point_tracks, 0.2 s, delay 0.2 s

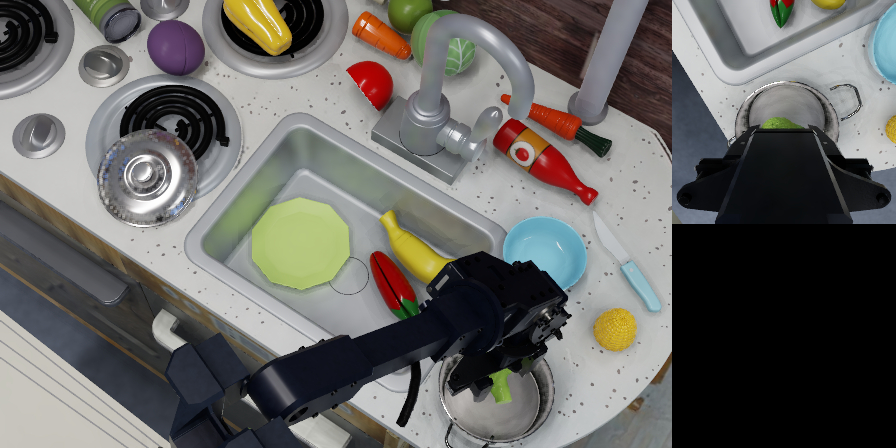R 132 122 856, -1 44 90, 86 -45 23, 38. Camera 953, 0 -44 -90
0: (521.4, 319.1, 0.748)
1: (467.0, 389.3, 0.849)
2: (525.6, 354.9, 0.863)

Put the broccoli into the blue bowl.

0: (561.4, 222.4, 0.761)
1: (524.1, 290.6, 0.867)
2: (543.8, 279.3, 0.871)
